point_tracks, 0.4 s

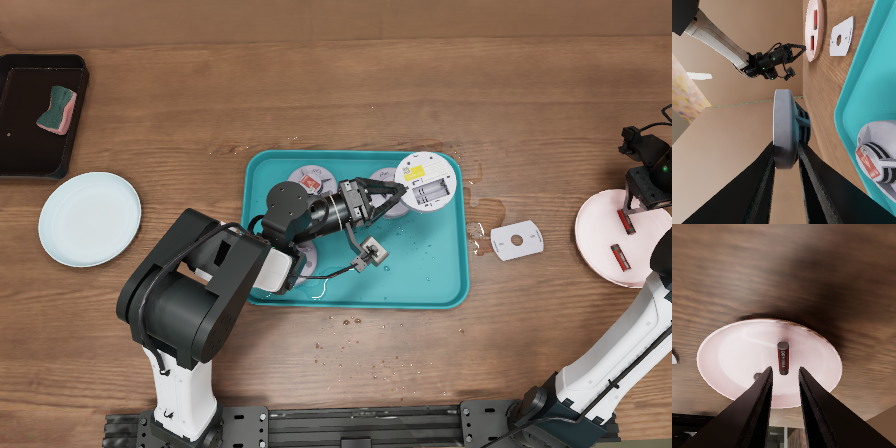R 527 -30 809, 4 50 87, 98 -20 7, 27. L 96 -49 724, 94 -32 11, -4 22 98, 23. Camera 809, -1 -33 -94
0: (679.2, 165.4, 0.705)
1: (624.9, 209.8, 0.807)
2: (650.1, 204.4, 0.810)
10: (324.6, 216.7, 0.711)
11: (394.8, 196.4, 0.745)
12: (399.5, 188.6, 0.703)

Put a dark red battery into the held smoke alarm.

0: (669.9, 170.6, 0.720)
1: (617.9, 213.7, 0.822)
2: (642.3, 208.5, 0.826)
10: (324.6, 216.6, 0.711)
11: (396.0, 194.3, 0.734)
12: (398.2, 190.7, 0.714)
